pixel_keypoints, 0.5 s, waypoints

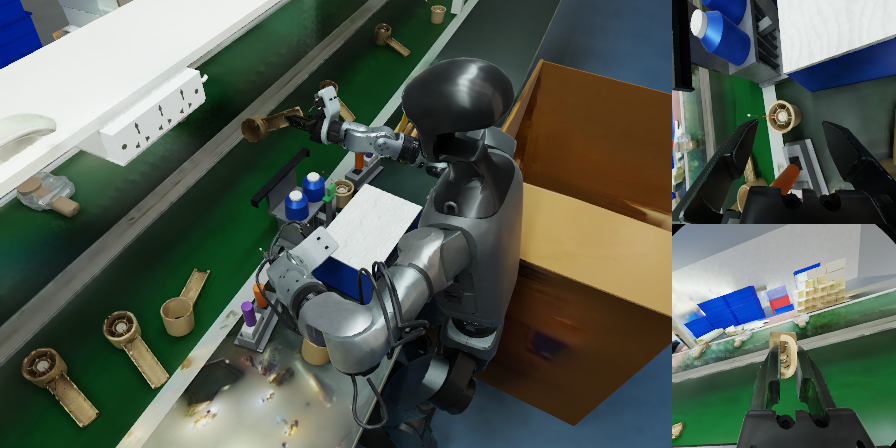R -103 -242 1058, -89 -35 30, 44 -42 80, 12. L -78 83 880, -2 4 100, 66 75 -2, 72. Camera 801, 0 -67 -74

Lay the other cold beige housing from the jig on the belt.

R501352511455343533460345525 L468594500486587507445559491
